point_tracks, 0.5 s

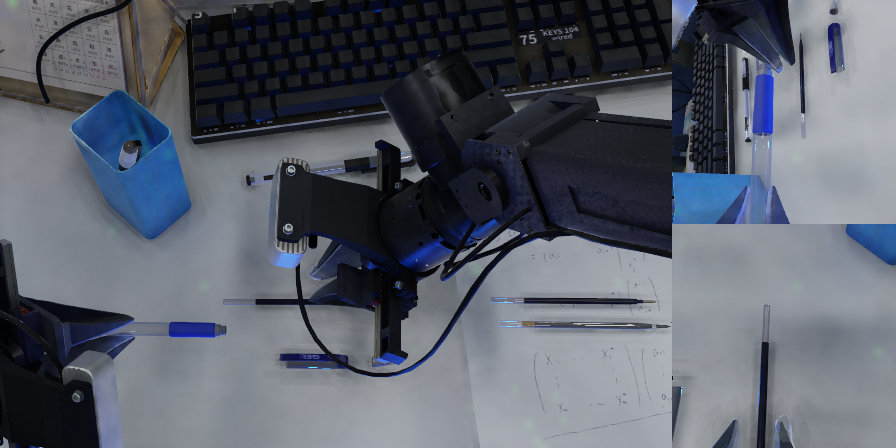R -8 46 774, -62 39 68, 3 -85 52, 18. L -151 74 689, 71 -25 66, 1 94 35, 9. Camera 715, -6 -52 -85
0: (432.5, 223.3, 0.692)
1: (324.2, 306.6, 0.764)
2: (325.9, 262.8, 0.784)
10: (-54.6, 396.5, 0.610)
11: (116.9, 351.2, 0.694)
12: (113.1, 313.0, 0.684)

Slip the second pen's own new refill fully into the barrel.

0: (430.6, 238.8, 0.711)
1: (324.5, 318.8, 0.782)
2: (326.2, 275.5, 0.802)
10: (-54.7, 396.6, 0.610)
11: (116.1, 345.3, 0.692)
12: (113.4, 318.9, 0.686)
